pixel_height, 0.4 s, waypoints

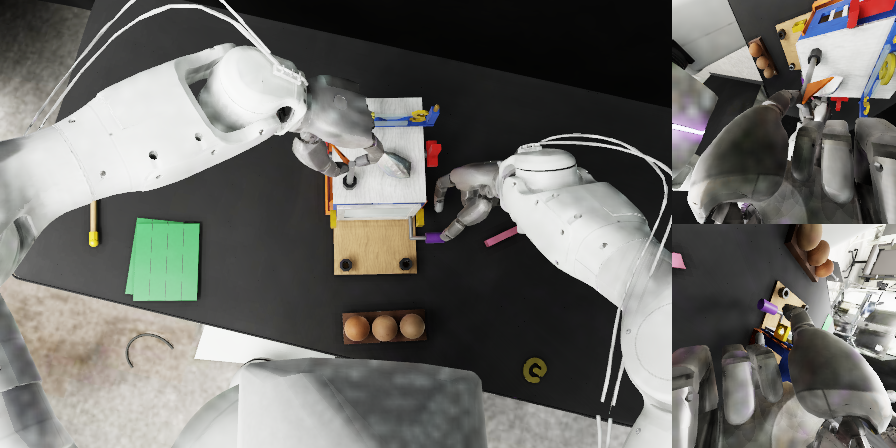R 190 936 146, -28 80 -54, 2 -56 -83, 52, tips -52 -65 200, -49 -128 201, -24 -78 96, -5 -82 91, 16 -87 80. L 23 761 198, 13 96 -24, 88 -1 47, 8, tips -40 86 192, -41 101 192, -25 77 99, -5 79 94, 14 83 85. Camera 1012, 0 99 15, 100 0 0

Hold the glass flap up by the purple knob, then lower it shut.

R447222077500500500502t500499500i500500500r500500500 L353157304500500500492
